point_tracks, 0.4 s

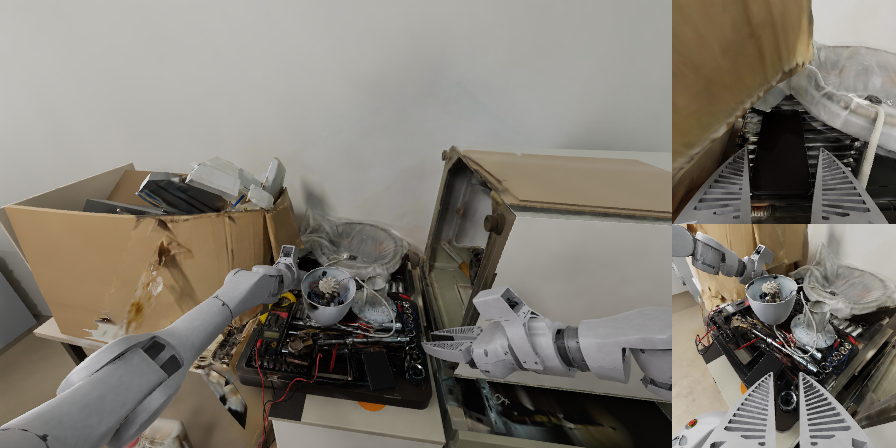R 208 251 577, -50 32 80, 75 -31 59, 30. L -121 179 976, 14 12 98, 98 8 -15, 88. Base. Camera 644, 1 -88 -47
0: (487.2, 343.9, 0.480)
1: (427.2, 348.9, 0.562)
2: (439.8, 335.6, 0.591)
10: (292.4, 276.1, 0.858)
11: (317.0, 275.4, 0.968)
12: (288.1, 272.0, 0.984)
base: (0.000, 0.000, 0.000)

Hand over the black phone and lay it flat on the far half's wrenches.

0: (487.2, 343.9, 0.480)
1: (427.2, 348.8, 0.562)
2: (439.7, 335.6, 0.591)
10: (286.6, 276.8, 0.799)
11: (312.0, 276.0, 0.909)
12: (284.1, 273.0, 0.924)
